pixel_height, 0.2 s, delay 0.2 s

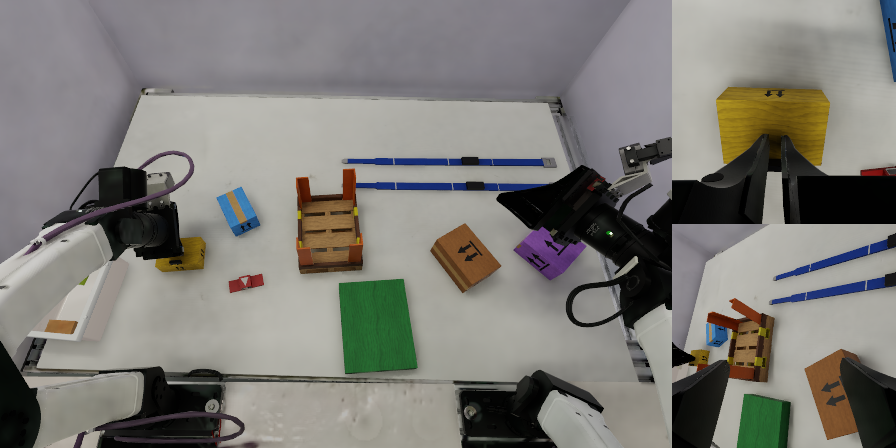R 295 490 286, -45 29 84, 74 65 17, 91. L -326 655 279, -5 90 43, 99 0 12, 8. Camera 706, -1 89 45, 100 1 0

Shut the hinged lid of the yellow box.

R515216182482491474501 L175249058500500500499
